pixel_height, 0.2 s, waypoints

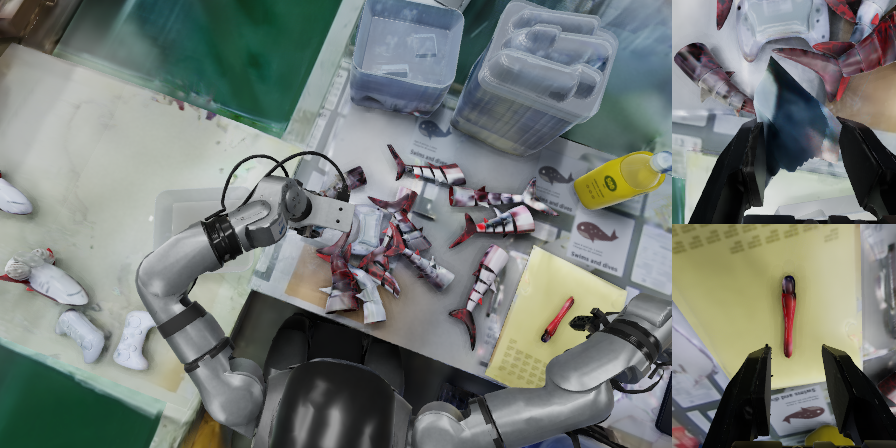R 458 743 -46, -1 100 0, -76 0 64, 34. L -17 737 155, 34 94 0, -22 7 -97, 46. Camera 858, 2 98 20, 100 -2 0

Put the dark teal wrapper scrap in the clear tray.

R582330115500500500501 L285206119501495508458
